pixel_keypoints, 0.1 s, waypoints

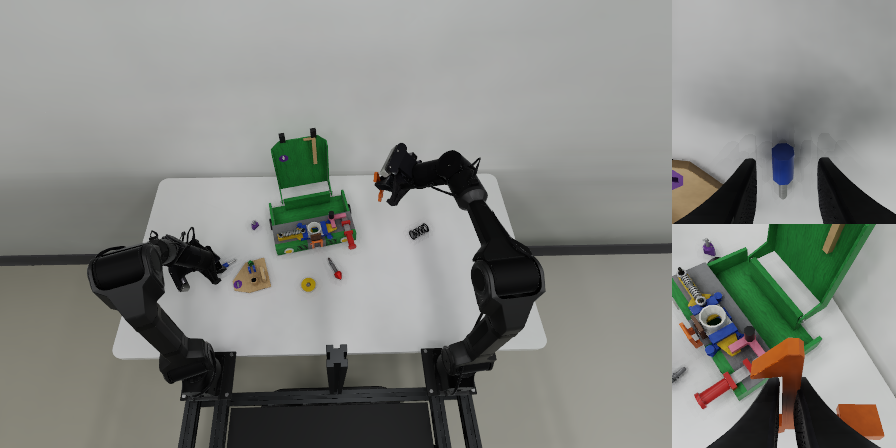R 116 -106 895, -61 4 79, 41 -84 36, 7. L -349 122 1038, 25 27 93, -56 -74 37, 30. Camera 991, 1 -50 -87

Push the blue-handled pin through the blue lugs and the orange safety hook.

R582428499544443501546434498 L360551509381551509390573506
